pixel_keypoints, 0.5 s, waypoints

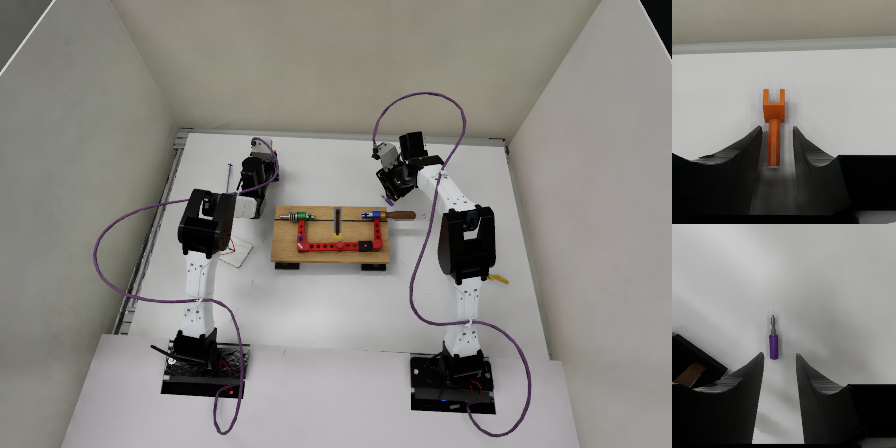R 170 -97 1108, -33 4 94, 76 -59 29, 30. L -216 -208 1202, 10 -76 64, 99 9 -5, 28. Camera 984, 0 -47 -88

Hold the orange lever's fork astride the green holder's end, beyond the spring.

R574454525548468523558457521 L427444504441407504429407503
